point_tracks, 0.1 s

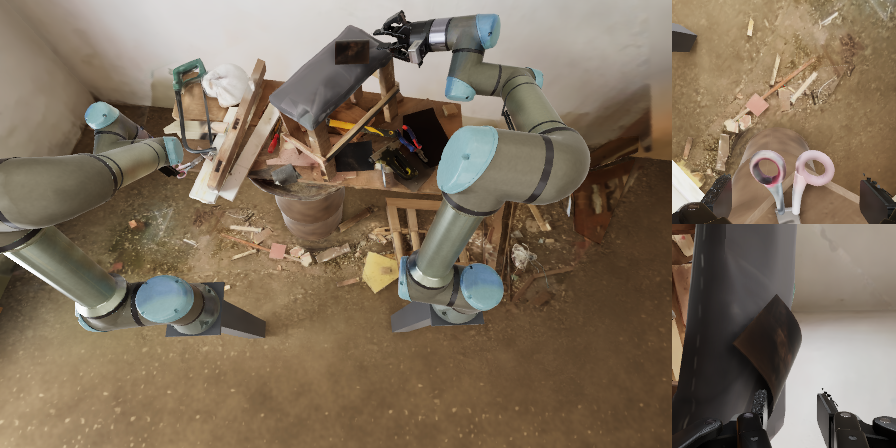R 128 -537 994, -78 -26 57, -38 -53 -76, 38. L -574 -208 1197, 15 25 96, -55 -78 29, 88. Camera 1092, 1 -36 -93
0: (417.7, 36.9, 0.925)
1: (382.7, 48.4, 1.016)
2: (377.0, 29.5, 0.972)
10: (148.9, 149.0, 1.082)
11: (165.8, 153.6, 1.212)
12: (178.5, 176.1, 1.181)

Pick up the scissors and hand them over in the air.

0: (417.6, 36.9, 0.925)
1: (382.7, 48.4, 1.016)
2: (377.0, 29.5, 0.972)
10: (149.9, 149.7, 1.086)
11: (166.6, 154.3, 1.216)
12: (179.3, 176.7, 1.185)
